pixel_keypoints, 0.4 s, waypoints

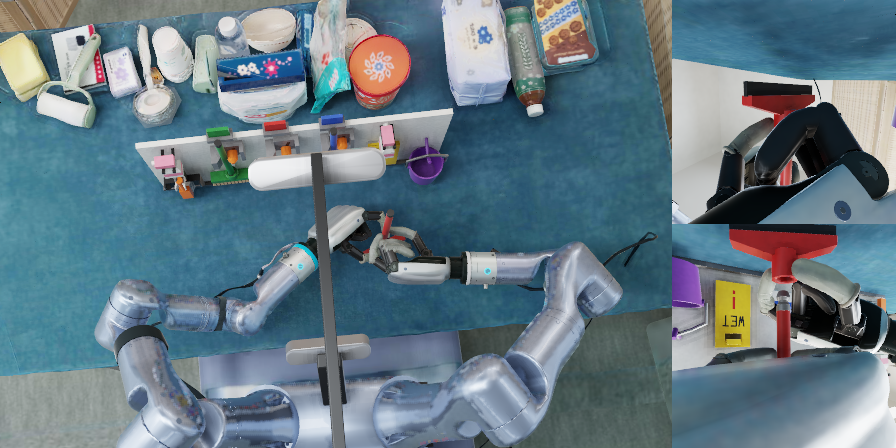R 86 15 1485, -49 -67 55, -84 52 -12, 11, tips -7 96 111, -23 114 142, -32 79 99, -43 85 79, -59 88 69. L 89 37 1555, 93 34 14, 30 -92 24, 21, tips 13 95 116, 34 121 143, 27 81 76, 46 85 70, 60 86 57. Camera 1591, 0 -23 -97

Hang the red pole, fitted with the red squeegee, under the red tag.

R584584506552510506543519507i500500500 L488494495548519494545534497t500500500i500500500l500500500
